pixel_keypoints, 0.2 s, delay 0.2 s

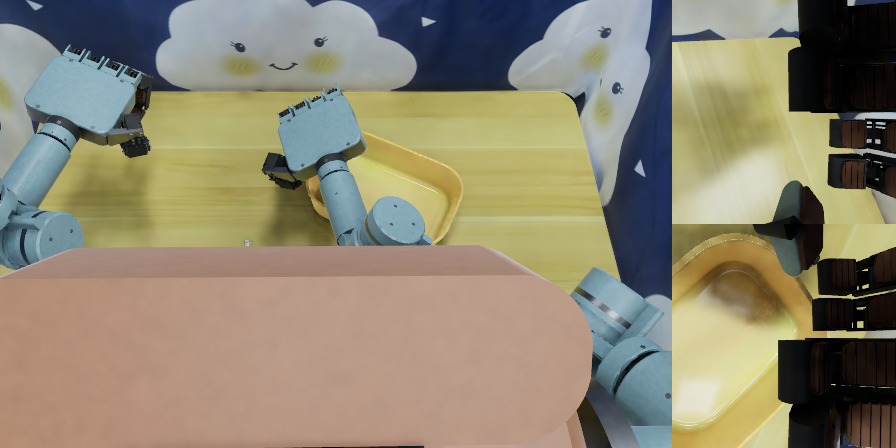R -39 -110 891, 18 39 90, -12 92 -37, 8, tips -69 -81 99, -69 -100 104, -45 -105 99, -14 -82 62, 5 -92 52. L -301 -146 825, -17 42 89, -10 -91 41, 21, tips -72 82 101, -70 109 105, -48 122 106, -12 82 60, 8 91 52. Camera 846, 1 -44 -90

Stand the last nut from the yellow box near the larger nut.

R444314490466378487463396488t500501501i500500500m500500500r500500500l500500500 L283272500298333501297372499t500500500i500499500m500500500r500500501l500500500
